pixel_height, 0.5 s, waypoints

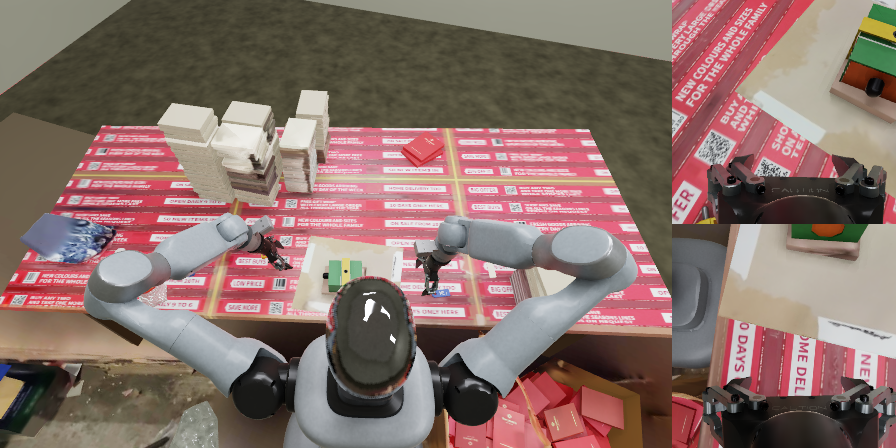R 257 1131 536, -17 99 0, -8 -1 100, 100. L -188 1126 628, 42 88 19, 41 0 -91, 87. Camera 1192, -1 83 56, 100 2 0

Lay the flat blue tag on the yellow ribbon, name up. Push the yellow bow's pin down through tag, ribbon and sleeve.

R443288047501496481501 L257251046502468497499
